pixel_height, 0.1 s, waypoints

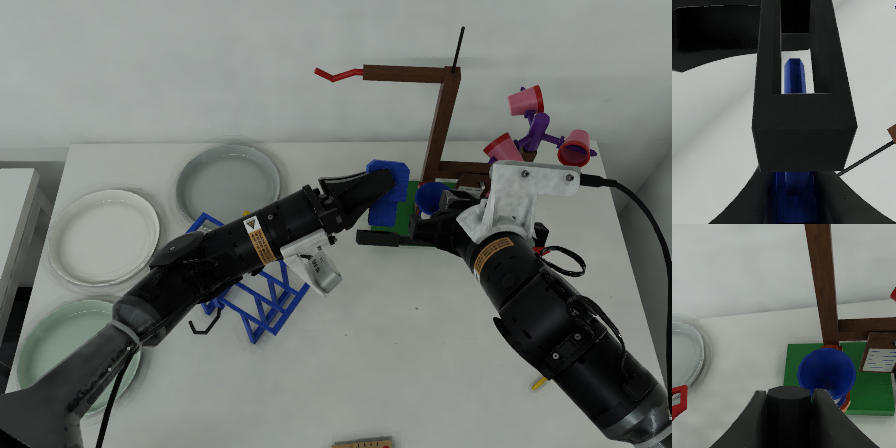R 134 575 355, -14 55 82, 98 20 4, 16. L 46 545 365, 90 -16 40, -17 73 67, 12. Camera 912, 0 87 50, 100 0 0

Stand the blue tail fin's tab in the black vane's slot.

R455205337499500500485 L375191365501500502489
